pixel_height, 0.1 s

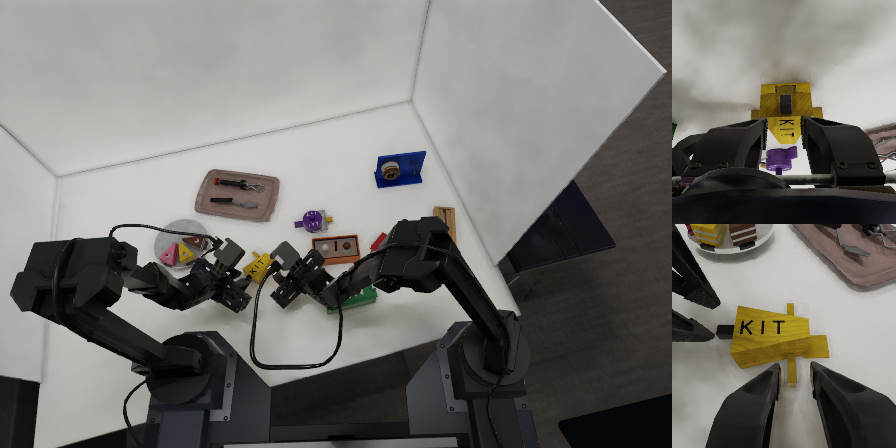R -149 900 354, -64 58 50, 62 0 79, 21. L -233 878 320, 35 82 46, -77 -2 63, 26. Camera 942, -1 88 47, 100 1 0

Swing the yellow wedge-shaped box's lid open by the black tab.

R279269042500500500501 L242280062499498500501
